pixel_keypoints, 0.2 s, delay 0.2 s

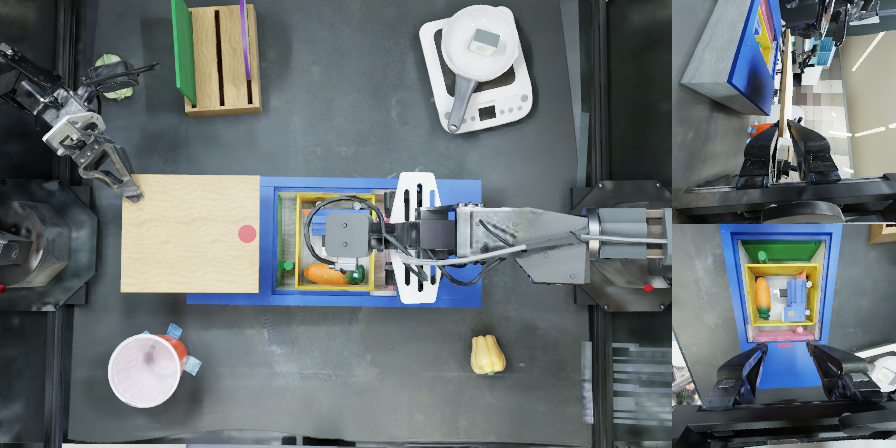R 74 21 700, -25 5 97, 0 -100 6, 58. L -260 -39 684, 71 68 16, 14 9 -99, 6. Camera 848, 1 -6 -100

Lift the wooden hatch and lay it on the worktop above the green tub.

R573526503549560510535487499 L247376573312467576315466566
